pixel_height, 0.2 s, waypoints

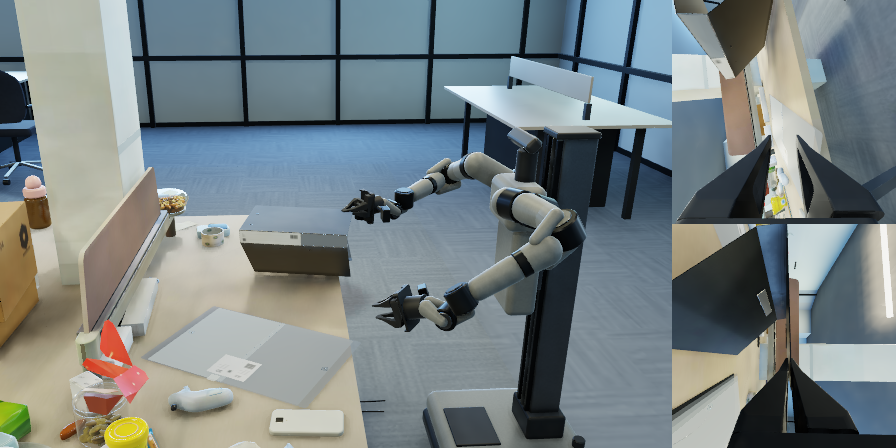R 29 623 1821, -82 -1 -57, 2 -100 -2, 2. L 108 745 1399, -79 35 50, 30 94 -17, 29. Base. Camera 834, 0 34 94, 100 0 0

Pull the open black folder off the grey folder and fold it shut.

R345224179500500501498 L379311089500500500501
